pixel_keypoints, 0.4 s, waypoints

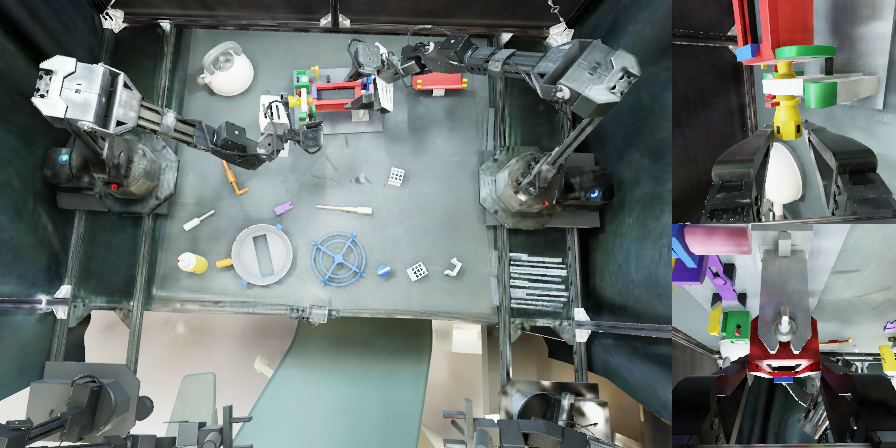R 27 -302 981, -79 17 59, 7 98 -19, 52. L -119 -287 998, 22 -68 70, 3 72 69, 26. Camera 1016, 0 -18 -98

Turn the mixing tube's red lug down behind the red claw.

R556278500511298496512316504 L437359500454326491453314509
